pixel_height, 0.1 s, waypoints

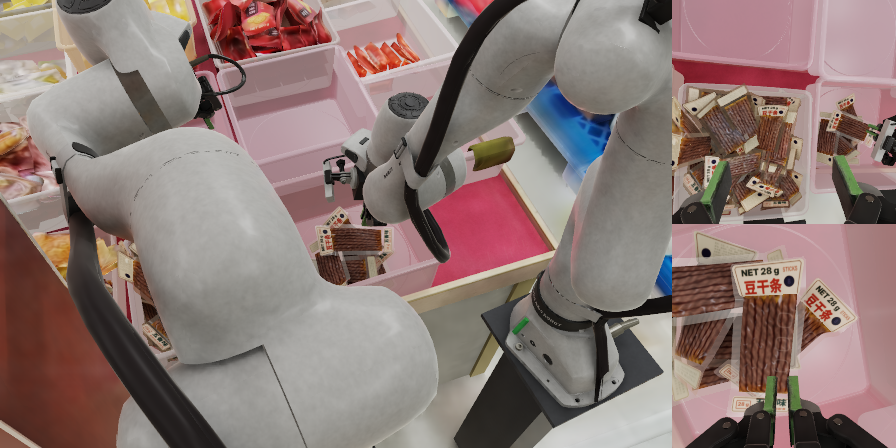R 69 997 723, -15 99 6, -12 -8 99, 13. L -235 678 649, 4 95 31, 89 -17 42, 83. Camera 1113, 0 82 58, 100 0 0

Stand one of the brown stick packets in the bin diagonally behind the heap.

R372230092493512481560 L183136435500500501501
